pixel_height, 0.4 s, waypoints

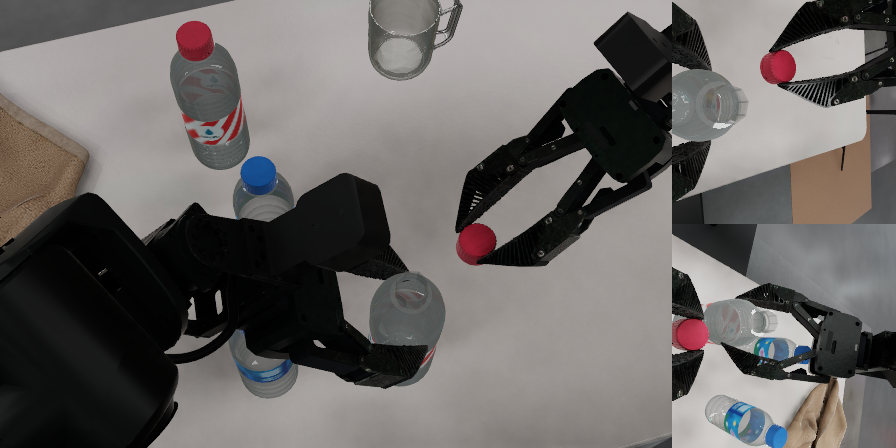R 114 650 278, -69 61 -38, -49 -1 87, 30. L 64 692 230, 69 71 13, 18 0 -98, 60. Camera 824, 0 91 41, 100 0 0

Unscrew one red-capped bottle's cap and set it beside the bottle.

R482298078499555499490 L413315133500500500492
